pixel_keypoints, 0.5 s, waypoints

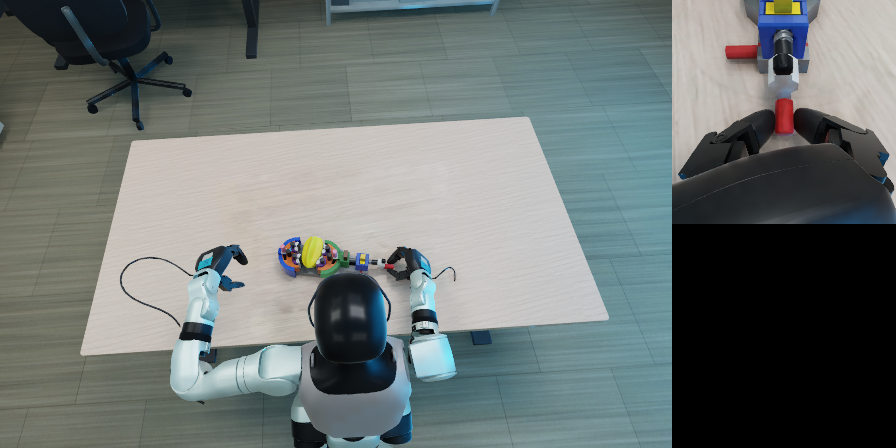R 162 129 1154, -72 24 65, 13 -88 46, 14, tips -10 72 124, -9 93 122, -47 42 56. L -244 127 995, 51 41 75, 2 -88 47, 47, tips 13 52 127, 14 108 132, 46 40 54. Camera 1105, -2 -47 -88

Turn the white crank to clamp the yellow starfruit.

R588559492553575494554565489t500500500i500500500m500500500 L371549500408553502405593498t500500500i500500500
